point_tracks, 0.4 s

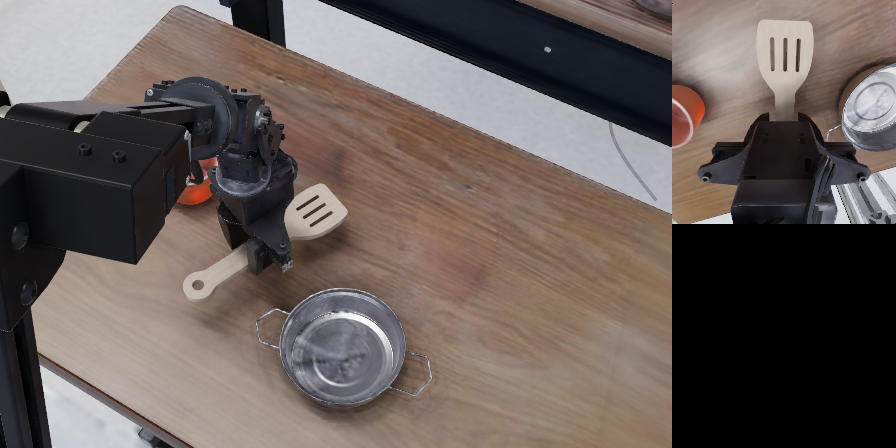R -69 19 687, 0 57 82, 63 64 -44, 27. Camera 635, 0 -54 -84
0: (239.0, 154.4, 0.589)
1: (236.1, 228.8, 0.698)
2: (269.5, 266.5, 0.677)

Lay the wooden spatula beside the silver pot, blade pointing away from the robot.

0: (190.2, 174.9, 0.590)
1: (201.8, 257.6, 0.693)
2: (219.4, 270.6, 0.686)
